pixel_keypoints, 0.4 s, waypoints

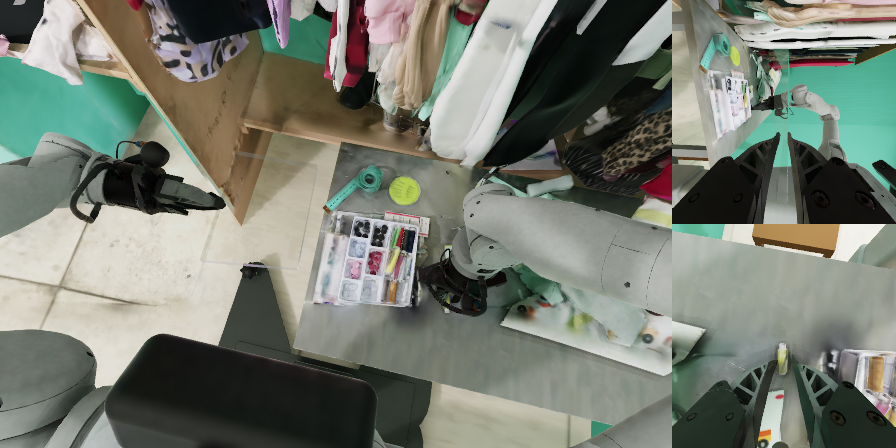R 215 146 747, -1 56 83, -100 -4 1, 24. L -185 -32 611, 98 21 0, 7 -32 -95, 15. Camera 767, 0 -33 -94

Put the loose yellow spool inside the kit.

R627574515619616513600614514 L309446500382466512385473489
